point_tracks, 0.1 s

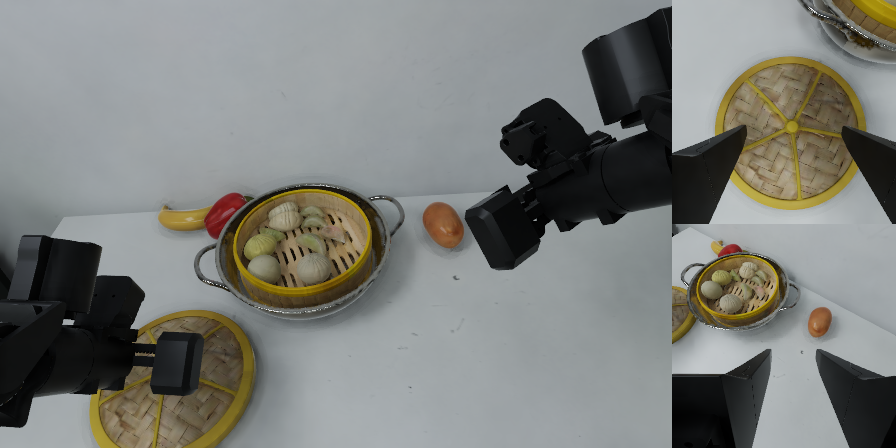R 181 -14 461, -34 16 93, 81 -45 37, 40. L -229 167 512, 11 29 95, 99 1 -12, 86. Camera 549, -8 -71 -70
0: (599.6, 184.7, 0.350)
1: (480.9, 223.4, 0.450)
2: (517.1, 199.3, 0.473)
10: (82.7, 361.2, 0.398)
11: (190.7, 361.5, 0.506)
12: (109.9, 357.0, 0.518)

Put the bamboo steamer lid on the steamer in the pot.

0: (599.5, 184.8, 0.350)
1: (480.9, 223.5, 0.450)
2: (517.2, 199.6, 0.473)
10: (86.6, 363.2, 0.404)
11: (175.3, 362.3, 0.514)
12: (129.4, 359.8, 0.521)
